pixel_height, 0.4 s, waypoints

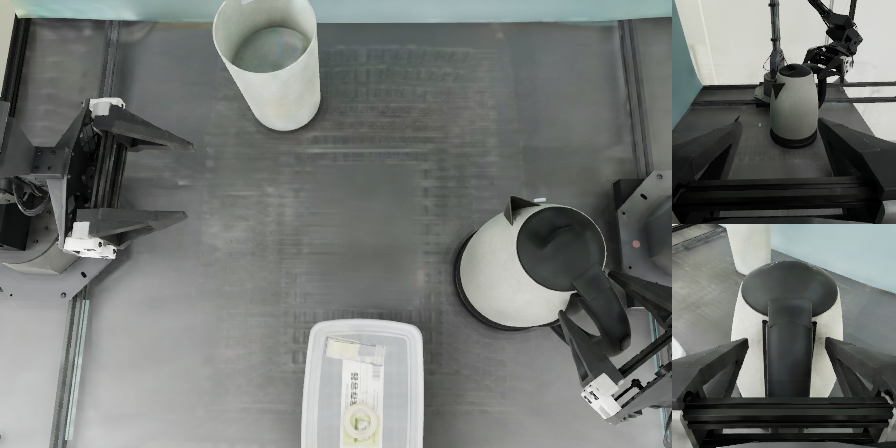R 253 594 54, -56 27 78, 81 -2 59, 63. L -177 489 164, 100 0 -4, -4 -2 -100, 64. Camera 804, -5 97 24, 100 5 0

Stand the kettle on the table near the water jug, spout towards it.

R595301210501499500437 L179180315
